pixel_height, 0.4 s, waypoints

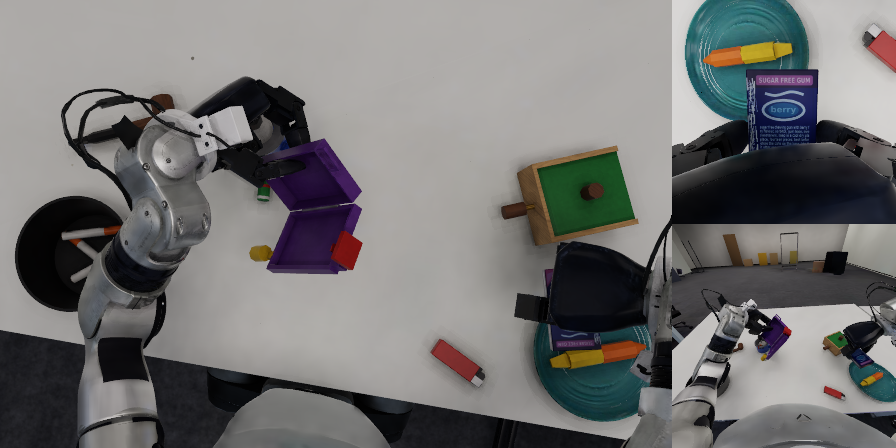R 263 619 -31, 22 95 -21, -98 21 -7, 49, tips -21 51 120, -23 115 120, -53 46 56. L -37 555 120, 73 51 -45, 36 27 89, 3, tips 4 79 120, 10 98 119, 51 52 62. Camera 751, 0 99 10, 100 0 0

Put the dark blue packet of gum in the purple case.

R571308132500500500453i500500500 L383205200528535535497t500499500i500500500
